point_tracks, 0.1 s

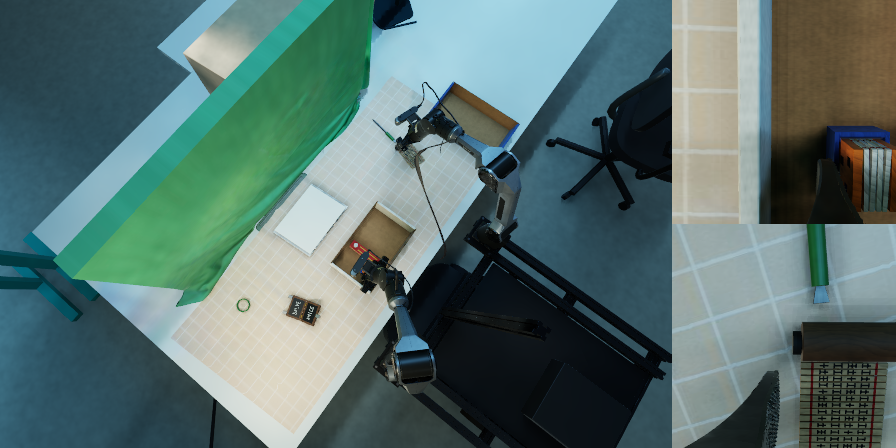R 286 -330 1237, -13 2 99, 81 -57 11, 93. L 116 177 1158, -23 5 97, 58 -79 18, 35. Camera 1218, 0 -21 -98
0: (421.1, 130.0, 1.118)
1: (397.7, 147.5, 1.231)
2: (420.3, 131.8, 1.243)
10: (379.6, 275.7, 1.042)
11: (371.8, 266.1, 1.163)
12: (363.3, 278.4, 1.153)

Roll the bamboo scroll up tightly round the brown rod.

0: (421.2, 130.0, 1.118)
1: (397.7, 147.6, 1.231)
2: (420.4, 131.9, 1.244)
10: (380.5, 275.6, 1.008)
11: (372.4, 265.1, 1.130)
12: (363.5, 277.9, 1.120)
